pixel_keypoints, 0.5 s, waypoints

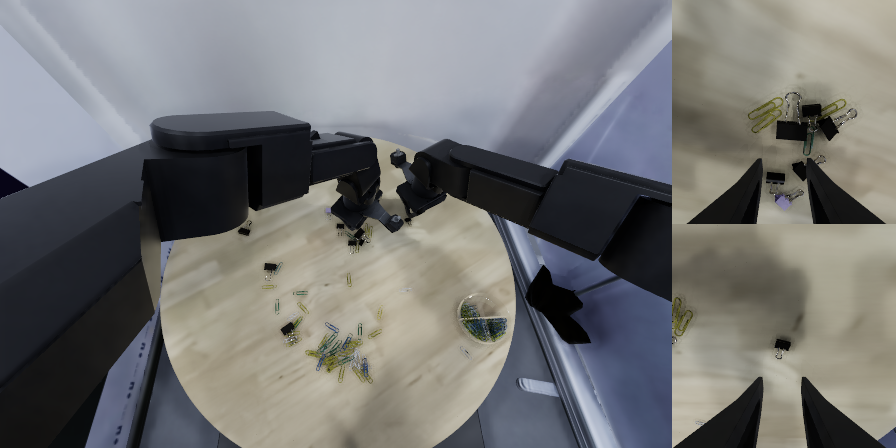R 182 -31 685, 1 49 87, 85 -46 25, 29. L 45 -6 697, 2 48 88, -61 70 -37, 34. Base. Camera 645, -1 -49 -87

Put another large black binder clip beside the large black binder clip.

R593432501570489499589472502 L522457506511514502526487506 B500500500
